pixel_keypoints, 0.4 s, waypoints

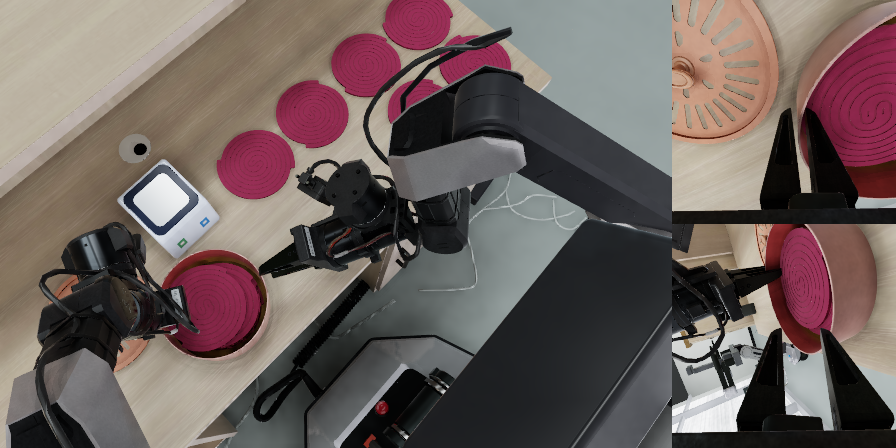R -84 60 778, -86 35 36, 44 18 88, 26. L -250 129 810, -4 18 98, 97 -24 9, 7. Camera 856, 0 -31 -95

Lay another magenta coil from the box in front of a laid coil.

R503536505419579507435583502 L301636512334637510318643510
